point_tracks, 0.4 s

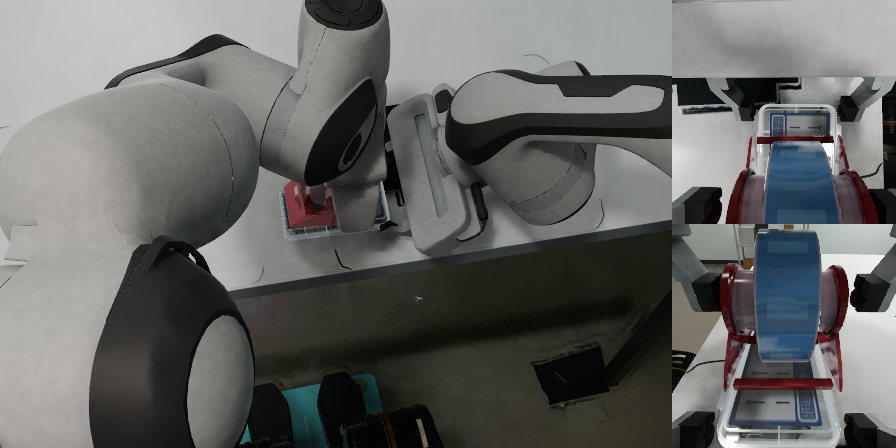R 59 -33 1034, -77 41 50, -15 -87 48, 77. L 7 -58 981, 0 48 88, 16 87 -47, 77. Camera 905, 0 -49 -87
0: (465.5, 154.2, 0.974)
1: (390.6, 231.6, 1.011)
2: (376.8, 165.0, 1.057)
10: (342.9, 113.8, 0.875)
11: (348.8, 210.0, 0.958)
12: (335.7, 140.3, 1.004)

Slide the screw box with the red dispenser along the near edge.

0: (465.3, 154.1, 0.974)
1: (390.5, 231.9, 1.010)
2: (376.6, 164.4, 1.057)
10: (327.0, 94.8, 0.818)
11: (334.8, 200.1, 0.899)
12: (321.2, 126.8, 0.946)
